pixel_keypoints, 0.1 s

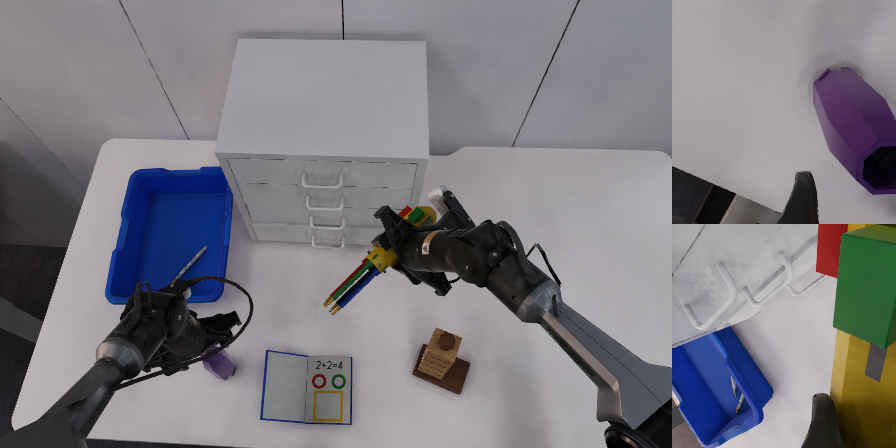R 87 44 816, -41 5 91, 62 75 24, 44. L -229 220 869, 4 45 89, 88 -43 18, 69. Camera 1014, -4 -46 -89

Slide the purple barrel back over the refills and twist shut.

R597540500550533507557547494 L349666513396673512346712512
